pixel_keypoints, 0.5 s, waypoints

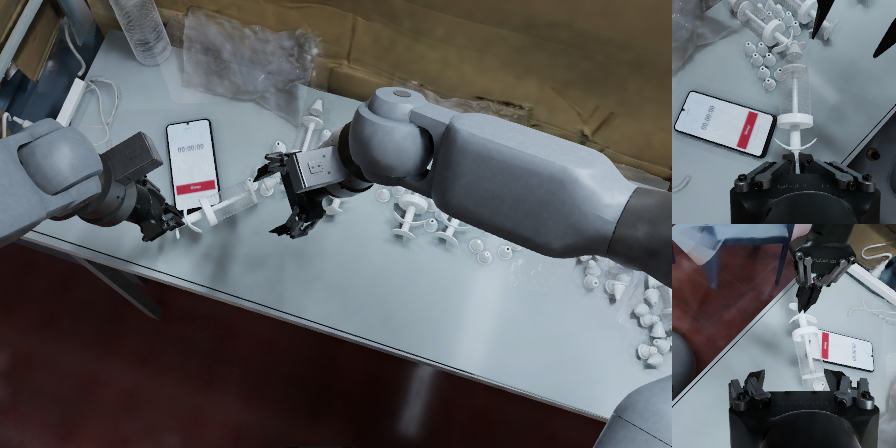R -100 -25 981, -56 22 80, -30 -95 5, 72. L -228 -3 1029, 26 18 95, 47 84 -29, 6. Camera 1063, 0 -32 -95

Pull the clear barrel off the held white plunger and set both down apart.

R464436509431515509412429509 L298482497345517497340499496
